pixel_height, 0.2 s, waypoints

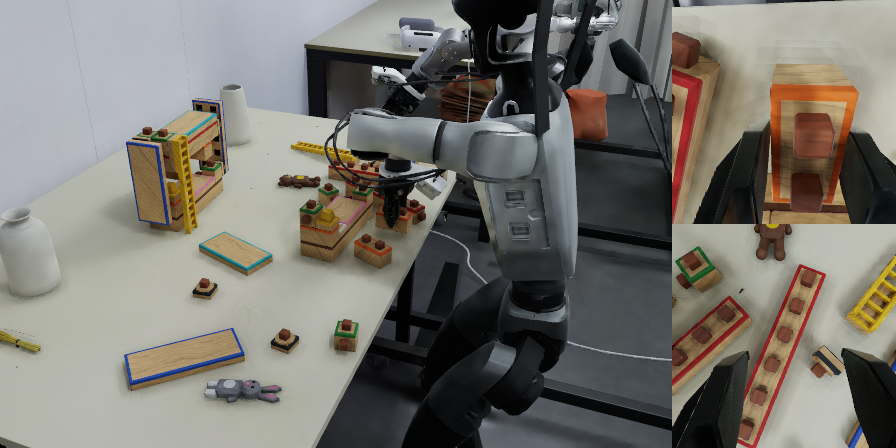R 95 508 1324, -63 78 -2, -2 1 100, 47. L 113 606 1089, -1 100 1, -40 1 -91, 31. Camera 638, 0 49 87, 100 0 0

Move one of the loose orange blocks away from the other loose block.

R381126130500500500499 L396222027500500500469
